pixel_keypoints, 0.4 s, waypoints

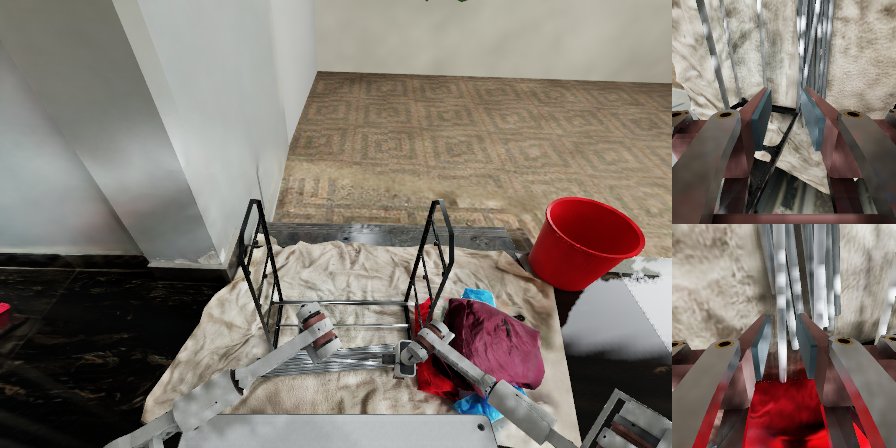R 185 436 992, 1 48 88, 9 -88 47, 23. L -77 298 871, -9 43 90, 0 90 -43, 27. Base. Camera 1051, 0 -71 -71

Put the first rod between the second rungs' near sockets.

R566703509559718510559701506 L472654500471679498472647502 B500500500
